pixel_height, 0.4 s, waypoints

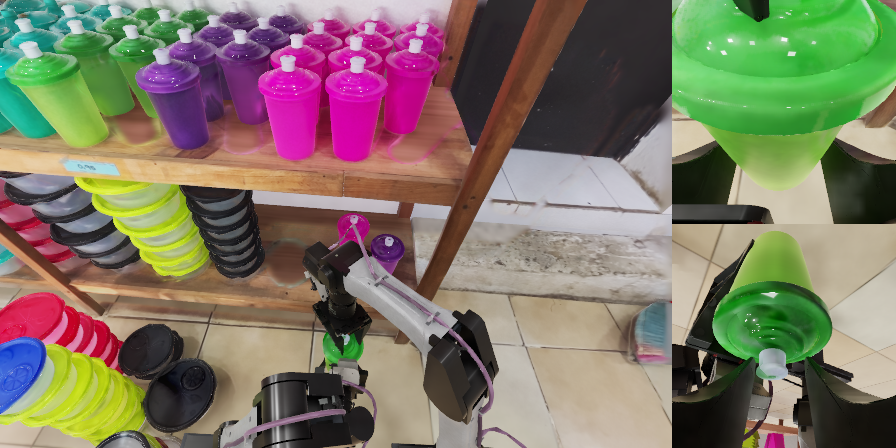R 50 712 264, 0 99 -11, 86 6 51, 44. L 35 829 264, 5 10 99, 100 2 -5, 68. Camera 849, 2 75 66, 100 -3 0

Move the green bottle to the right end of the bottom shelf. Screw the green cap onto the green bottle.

R347341136500493500501 L341360016498504500459
